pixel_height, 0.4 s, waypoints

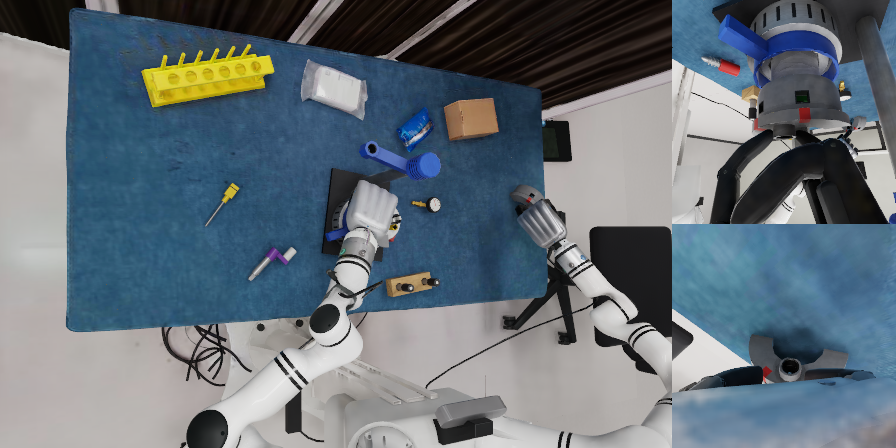R 980 904 103, 51 84 20, -69 26 68, 32, tips -11 96 120, -29 122 146, -26 72 85, -38 80 64, -56 81 57. L 457 817 65, 66 69 -28, 42 -4 91, 20, tips 22 97 109, 48 121 135, 41 79 83, 54 82 67, 68 86 54. Camera 967, 42 91 6, 91 -42 0

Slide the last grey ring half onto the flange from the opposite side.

R529211044500499499506t500500500i500500500 L374222150500500500480t500500500i500499500
